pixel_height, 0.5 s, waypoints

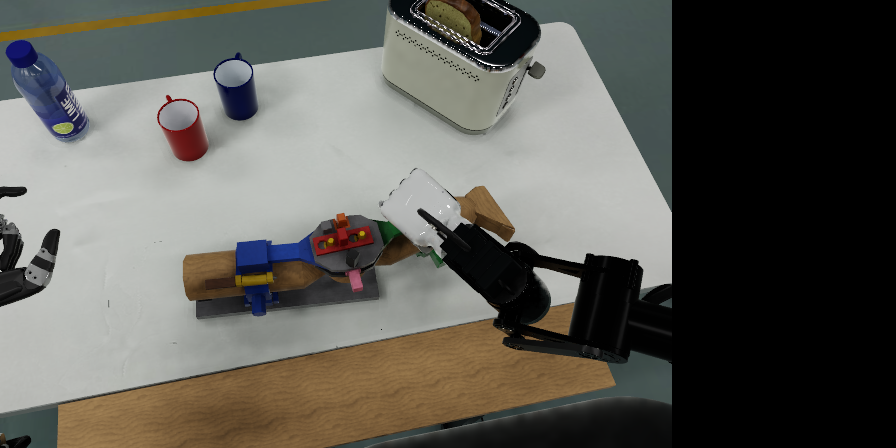R 101 740 380, -26 97 5, -62 -20 76, 33, tips -59 123 176, -65 178 194, -64 126 142, -82 132 131, -102 138 120. L -303 504 273, 79 -26 55, -61 -36 70, 46, tips 19 117 184, 20 198 192, 28 136 142, 50 141 136, 71 145 129. Camera 867, 0 89 46, 100 0 0

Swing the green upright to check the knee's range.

R406234126500504499498t500501500 L036216363500500500505t500500500i500499500m500500500r500500500
